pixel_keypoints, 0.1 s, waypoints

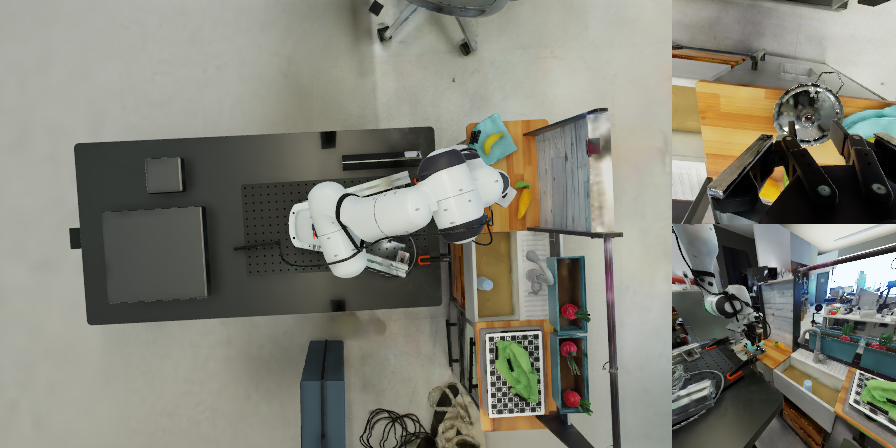R 490 -131 1910, 10 -5 99, -18 -98 -3, 39. Camera 2009, -1 3 -100

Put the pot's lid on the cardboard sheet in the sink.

R649440516644451514641431515
